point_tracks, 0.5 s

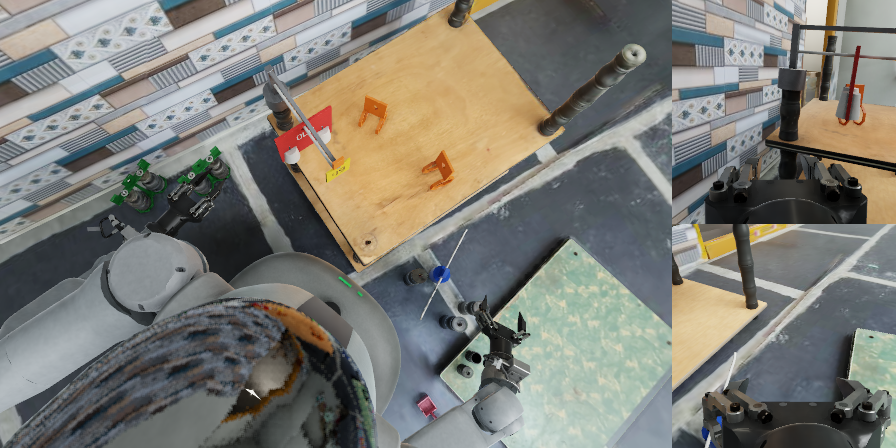R 450 218 994, 36 -60 71, 89 44 -7, 97. L -289 -113 883, 58 -75 33, 81 55 -18, 43. Camera 1257, 0 -21 -98
0: (501.0, 341.6, 0.909)
1: (482.7, 294.8, 0.999)
2: (522.8, 314.5, 0.990)
10: (179.6, 213.8, 0.843)
11: (225.6, 183.9, 0.877)
12: (205.7, 169.9, 0.888)

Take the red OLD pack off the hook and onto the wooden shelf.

10: (205.7, 194.8, 0.779)
11: (260.3, 172.6, 0.792)
12: (244.3, 152.2, 0.802)
